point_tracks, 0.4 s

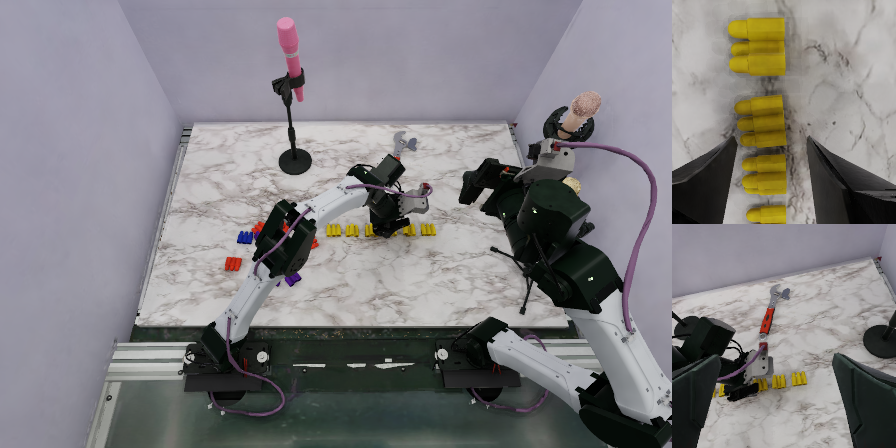R 289 -86 683, 3 -77 63, 98 14 13, 87. L 149 8 1050, 54 44 72, 1 85 -52, 51. Camera 947, 0 -51 -86
0: (508.1, 228.1, 0.607)
1: (463.9, 173.2, 0.676)
2: (517.1, 182.3, 0.690)
10: (368.2, 207.1, 0.963)
11: (389.1, 237.7, 1.031)
12: (387.1, 216.3, 1.069)

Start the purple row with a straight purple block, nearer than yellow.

0: (508.2, 228.1, 0.607)
1: (464.0, 173.2, 0.676)
2: (517.2, 182.3, 0.690)
10: (342.6, 204.2, 0.920)
11: (363.9, 238.9, 0.987)
12: (364.4, 212.8, 1.028)
